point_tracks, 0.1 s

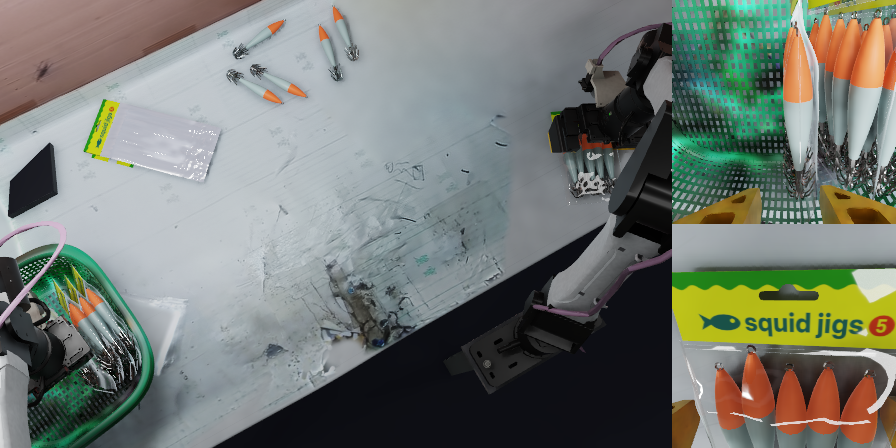R 409 -129 1110, -13 27 95, 99 -5 15, 93. L -363 186 919, -5 30 95, 77 -60 22, 29. Camera 1059, 0 -26 -97
0: (628.1, 112.8, 0.996)
1: (555.7, 145.7, 1.102)
2: (621.2, 143.1, 1.119)
10: (30.8, 352.6, 0.805)
11: (80.3, 351.3, 0.925)
12: (49.0, 375.0, 0.914)

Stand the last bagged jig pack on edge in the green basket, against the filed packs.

0: (621.2, 111.3, 0.996)
1: (553.6, 144.3, 1.108)
2: (622.3, 140.7, 1.115)
10: (33.3, 347.0, 0.779)
11: (88.9, 345.0, 0.898)
12: (56.9, 368.1, 0.890)
